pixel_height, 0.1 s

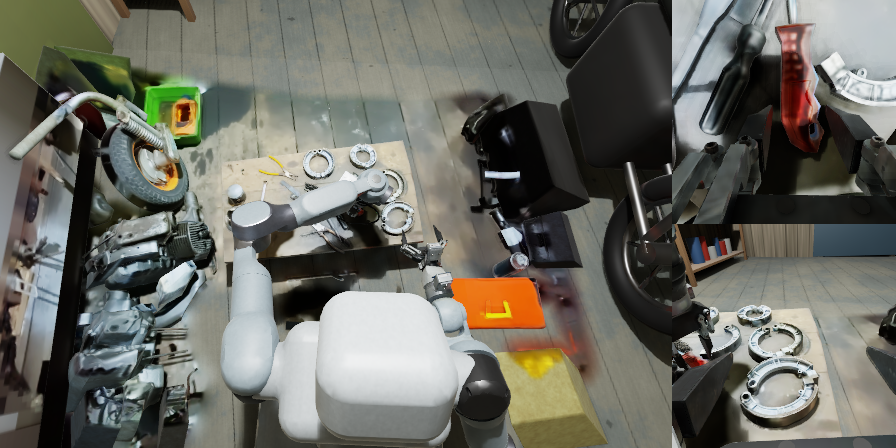R 269 1045 373, -13 24 96, 99 -1 13, 101. L 68 1177 492, -13 98 16, 52 -7 85, 42. Camera 1208, 0 94 34, 100 0 0

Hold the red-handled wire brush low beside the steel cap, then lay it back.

L352210019500500500496
